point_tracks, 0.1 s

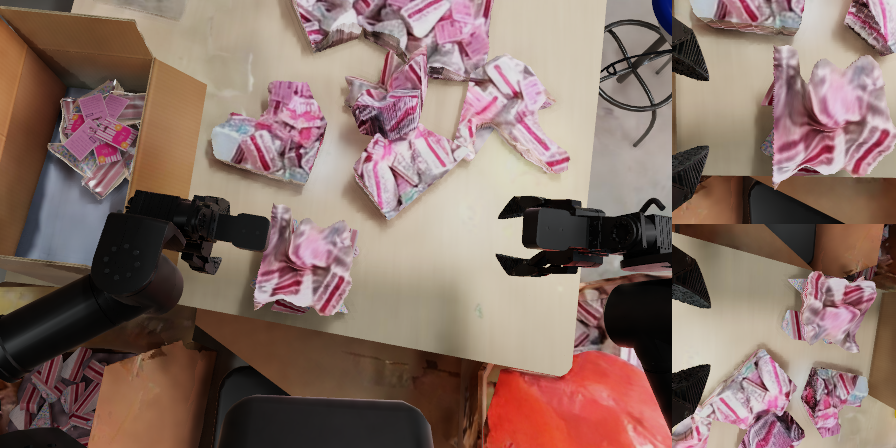R 250 19 950, -45 2 89, 8 -99 6, 54. L -194 27 1066, 11 16 98, -17 98 -14, 61. Camera 1273, 0 -22 -98
0: (563.3, 236.6, 0.843)
1: (500.0, 260.9, 0.947)
2: (503.2, 212.3, 0.952)
10: (197.9, 229.4, 0.948)
11: (216.5, 263.3, 1.060)
12: (225.9, 216.7, 1.071)

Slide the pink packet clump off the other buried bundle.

0: (563.3, 236.7, 0.843)
1: (500.0, 261.2, 0.947)
2: (503.3, 212.2, 0.952)
10: (212.1, 245.5, 0.987)
11: (226.7, 277.9, 1.098)
12: (234.3, 232.6, 1.111)
